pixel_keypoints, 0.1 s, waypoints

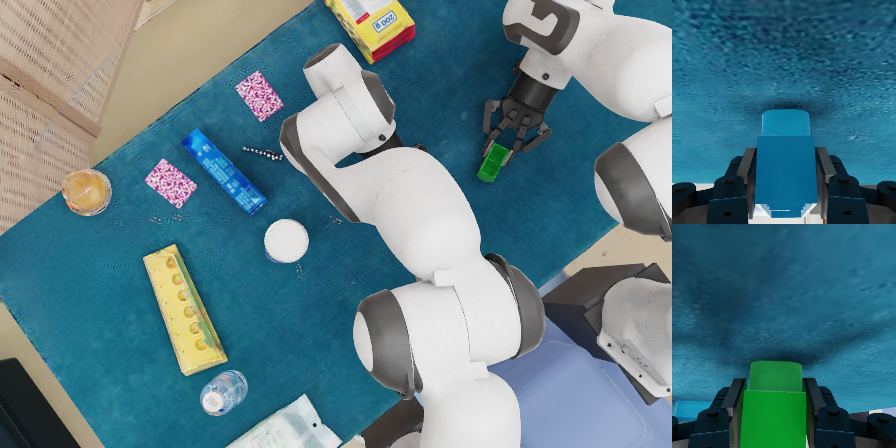R 307 -136 1216, -37 79 48, 89 45 -5, 29. L 145 -48 1194, 51 67 54, 76 -64 7, 29. Camera 1224, -1 -10 -100

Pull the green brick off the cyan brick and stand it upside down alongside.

R693309500642379500679407499 L547392499592442500562481500
